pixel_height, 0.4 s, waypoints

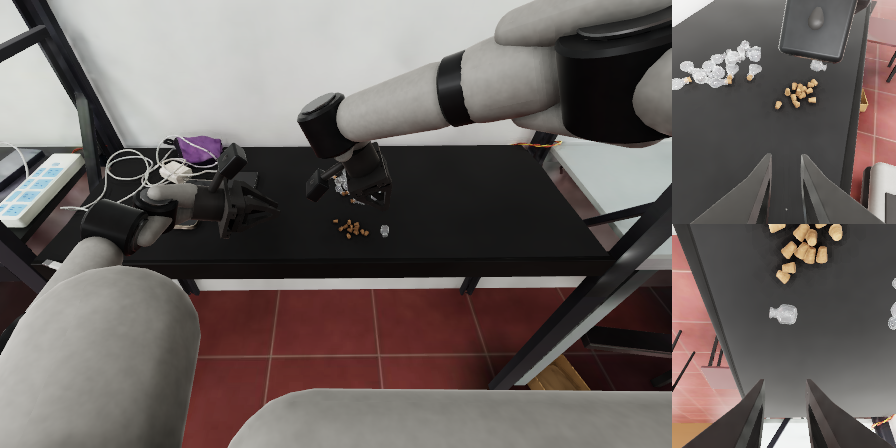R 84 408 458, 44 90 4, -7 -1 100, 26. L -116 414 440, 86 41 30, 33 -1 -94, 19. Base. Camera 499, 0 72 70, 100 0 0

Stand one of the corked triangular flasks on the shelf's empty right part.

R382201091500500500501 L272210085500500500499 B519504501
